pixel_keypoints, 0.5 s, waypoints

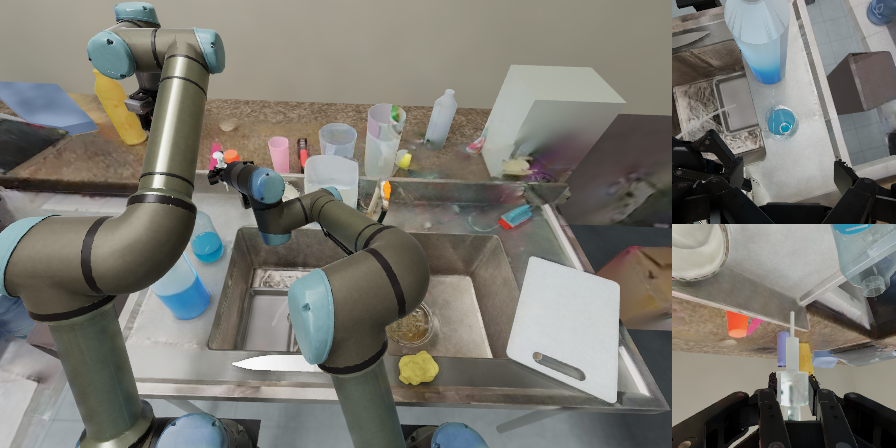R -336 -164 968, -61 -26 75, -78 40 -49, 31. L -422 -197 867, -7 73 68, -96 -24 16, 87. Camera 951, 3 -63 -77

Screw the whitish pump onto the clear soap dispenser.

R371456487354438463348442476 L329324500323383501361396499
